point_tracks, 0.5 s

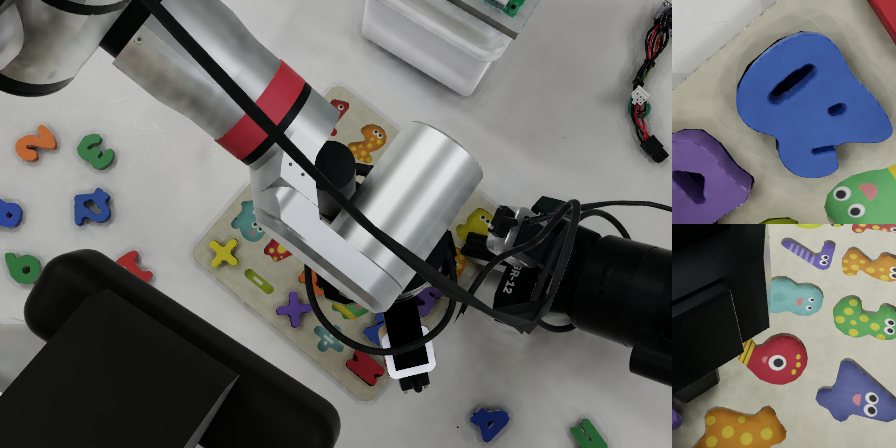R 138 25 815, -75 -24 62, 42 -89 16, 0. L 44 41 813, 3 18 98, -97 23 -2, 38. Camera 826, 0 -18 -98
0: (598.9, 285.2, 0.740)
1: (476.9, 259.4, 0.813)
2: (485.0, 240.6, 0.816)
10: (386.4, 247.5, 0.695)
11: (352.6, 274.0, 0.813)
12: (412.1, 259.9, 0.814)

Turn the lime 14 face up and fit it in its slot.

0: (598.9, 287.2, 0.742)
1: (477.5, 261.7, 0.816)
2: (485.7, 243.0, 0.819)
10: (390.9, 247.2, 0.696)
11: (359.2, 272.4, 0.813)
12: (407.9, 260.9, 0.815)
